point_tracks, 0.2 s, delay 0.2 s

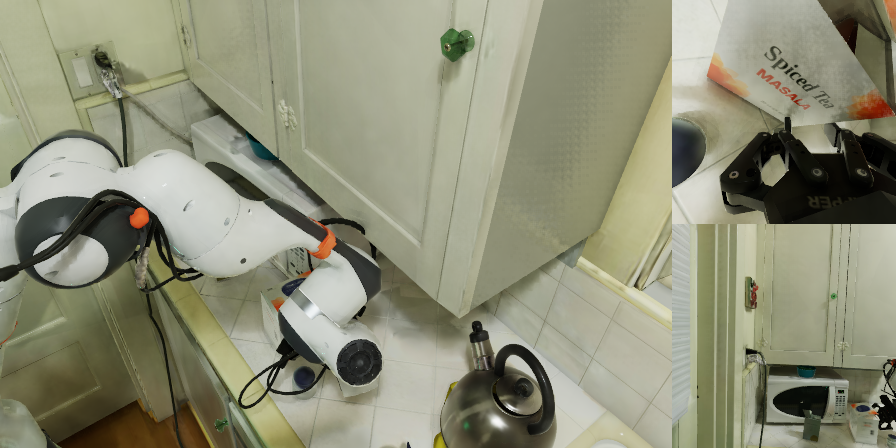R 4 216 1131, -10 4 99, 50 -86 9, 46. Camera 944, 0 -76 -65
0: (344.3, 337.7, 1.012)
1: (329.9, 342.2, 1.128)
2: (345.8, 314.3, 1.134)

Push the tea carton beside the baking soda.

0: (307.5, 325.9, 1.012)
1: (295.3, 336.0, 1.125)
2: (315.6, 310.7, 1.136)
